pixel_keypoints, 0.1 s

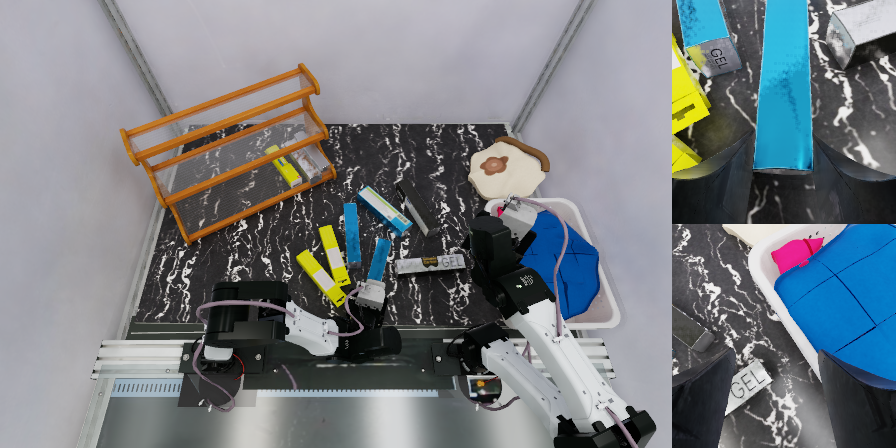R 356 34 841, 45 -46 76, 87 43 -26, 67. L 84 187 950, 26 -63 73, 96 23 -14, 43. Camera 941, -2 -51 -86

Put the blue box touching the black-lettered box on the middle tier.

R646565502634509503674536501 L526664477543607480526600477
